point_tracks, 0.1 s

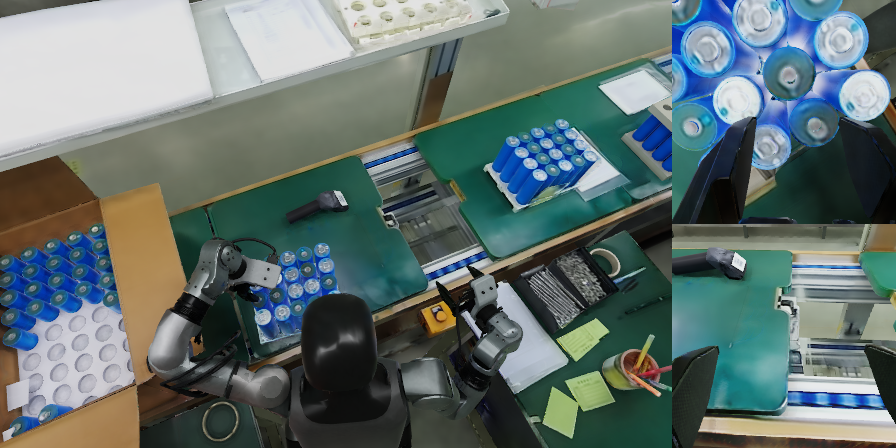R 279 125 956, -43 -62 66, 90 -38 23, 82. L -168 146 913, 33 52 79, -26 86 -45, 48. Camera 1059, -1 -48 -88
0: (489.6, 316.5, 0.877)
1: (436.7, 286.3, 0.944)
2: (472.6, 268.6, 0.968)
10: (232.3, 265.7, 0.818)
11: (255.6, 303.3, 0.897)
12: (266.0, 275.0, 0.928)

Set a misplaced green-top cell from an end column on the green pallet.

10: (232.7, 268.0, 0.826)
11: (252.7, 306.4, 0.905)
12: (265.2, 279.5, 0.935)
